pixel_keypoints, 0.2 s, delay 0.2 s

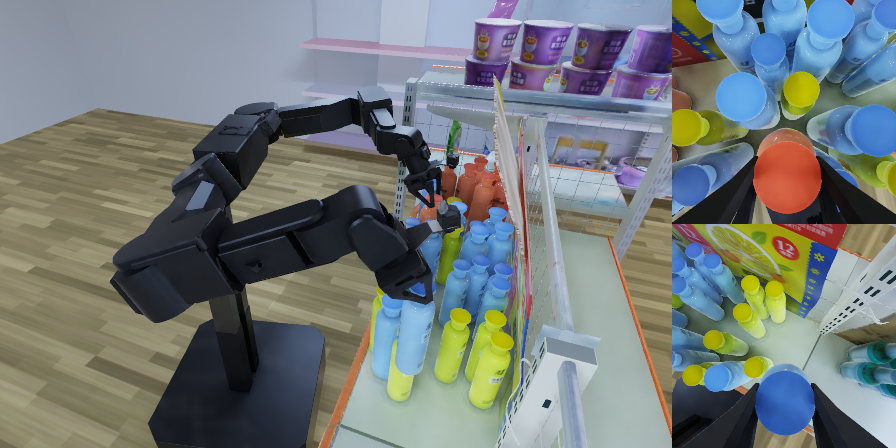R 128 96 596, 57 63 52, 13 56 -82, 38. L 258 -64 1052, 44 85 27, -50 49 -71, 43. Base. Camera 770, 0 -83 -56

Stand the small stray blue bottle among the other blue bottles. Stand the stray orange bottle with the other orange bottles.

R545508489586576463590589516 L580404500596466515598461486 B500500500
